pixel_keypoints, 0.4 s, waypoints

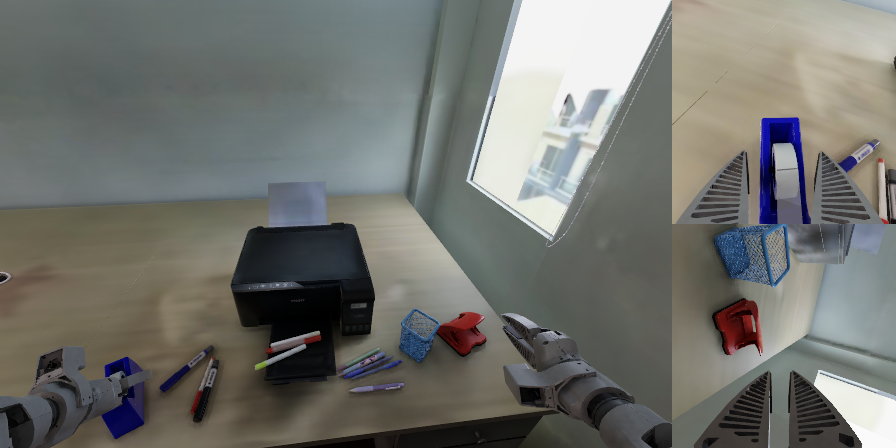R 395 228 618, 6 -15 99, -22 -97 -13, 24. L -476 363 609, -19 35 92, 89 -32 31, 89. Base. Camera 675, 0 -86 -51

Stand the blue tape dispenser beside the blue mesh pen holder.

R709697500673663500670633500 L256760499315724498264759501 B500500499
